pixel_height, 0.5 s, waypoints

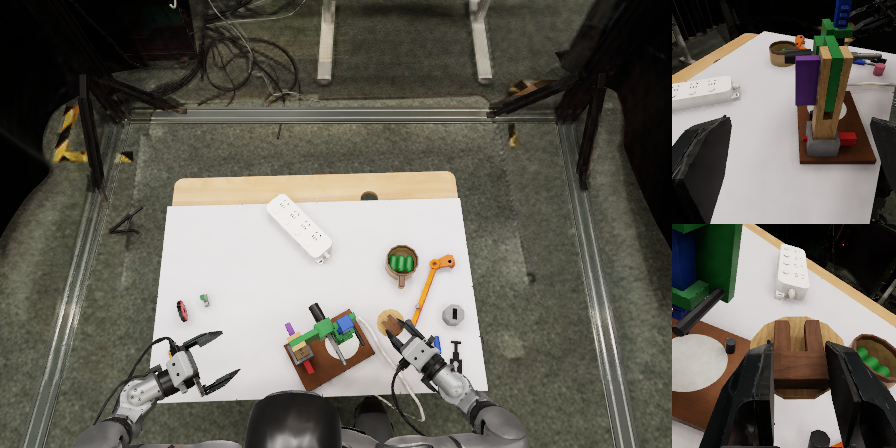R 122 1039 187, -62 27 73, 69 -26 68, 28. L -226 973 125, 84 23 49, 50 3 -87, 78. Camera 1196, -1 92 38, 100 1 0

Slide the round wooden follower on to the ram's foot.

R384354106489517515472 L225356217496499500501
